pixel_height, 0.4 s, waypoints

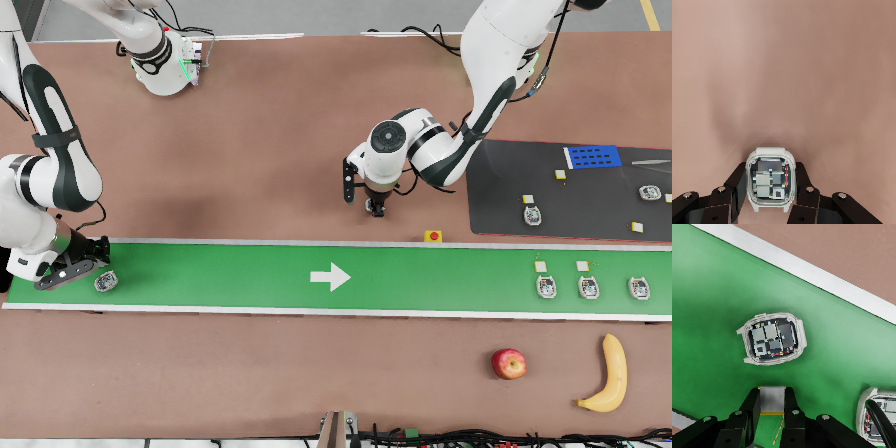R -602 960 247, 0 100 -1, -90 0 -43, 24. L 93 1044 426, 0 100 0, -2 0 100, 42. Camera 1055, -1 94 33, 100 2 0

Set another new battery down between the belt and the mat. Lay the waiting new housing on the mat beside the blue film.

R100261095500500500476 L375205013500500500459
